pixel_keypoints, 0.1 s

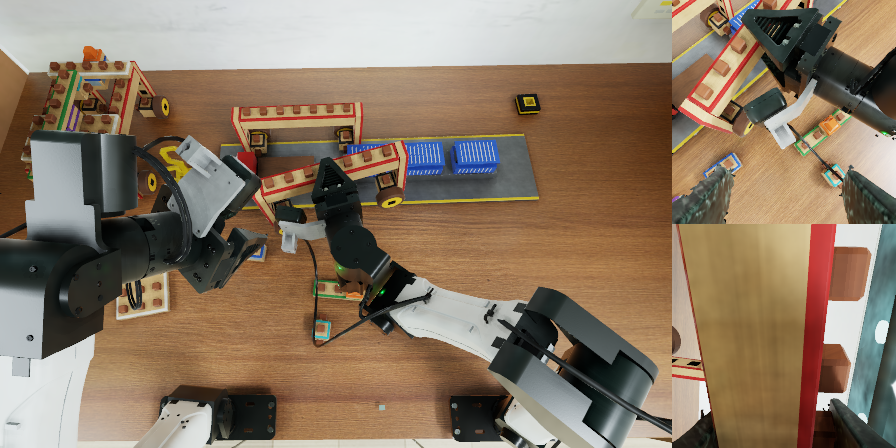R -13 -82 649, -24 -88 40, -11 -39 -92, 43. L -110 3 477, 50 -13 86, 71 63 -32, 53. Camera 785, -1 -36 -93

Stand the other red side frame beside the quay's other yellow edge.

R481515537475420502473411563 L318531511428537506387475510
